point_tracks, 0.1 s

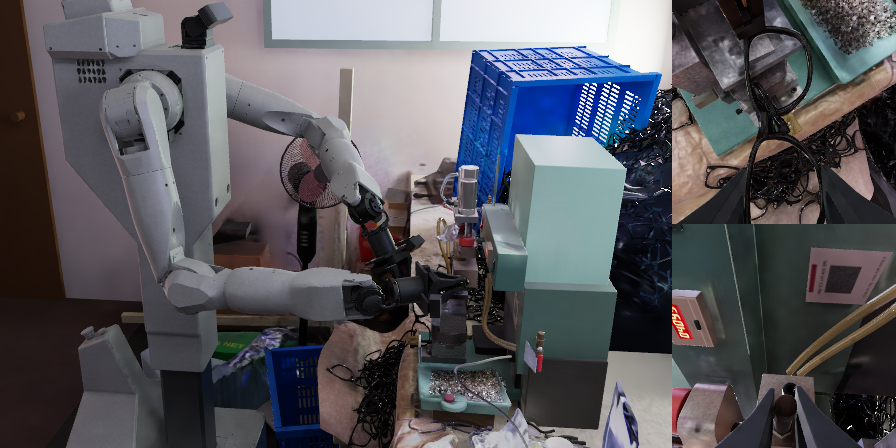R 269 128 1539, 98 -13 18, 6 94 35, 13. L 158 152 1688, 42 91 -1, -60 27 -75, 46. Camera 927, 0 -94 -34
0: (406.8, 290.8, 1.517)
1: (459.5, 276.0, 1.533)
2: (459.5, 289.7, 1.544)
10: (381.1, 242.0, 1.688)
11: (394.7, 292.3, 1.663)
12: (409.3, 283.0, 1.713)

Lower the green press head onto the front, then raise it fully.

0: (405.7, 299.8, 1.525)
1: (458.4, 291.3, 1.546)
2: (457.8, 299.5, 1.552)
10: (381.1, 242.0, 1.688)
11: (396.5, 291.2, 1.669)
12: (407.6, 284.0, 1.707)
